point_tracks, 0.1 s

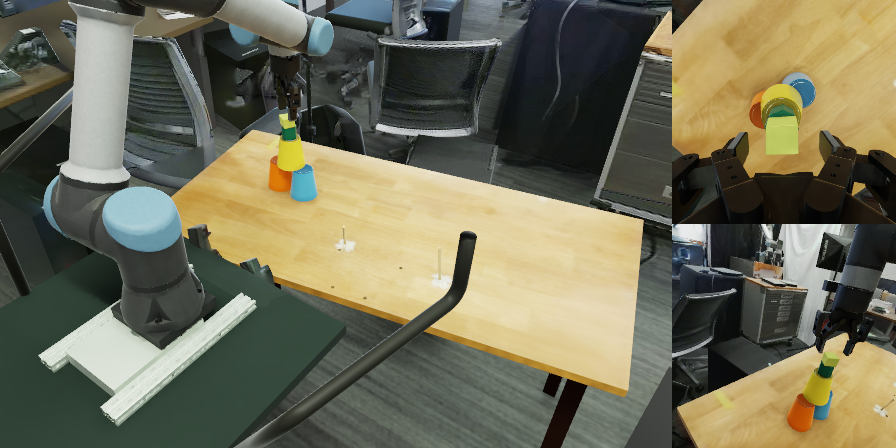R -125 -292 1469, -1 80 60, 42 55 -72, 65. Camera 909, 0 -79 -61
0: (285.2, 65.3, 1.397)
1: (281.3, 103.8, 1.500)
2: (293.4, 117.3, 1.439)

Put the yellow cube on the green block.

0: (285.0, 53.0, 1.380)
1: (279.7, 91.4, 1.490)
2: (294.8, 107.6, 1.414)
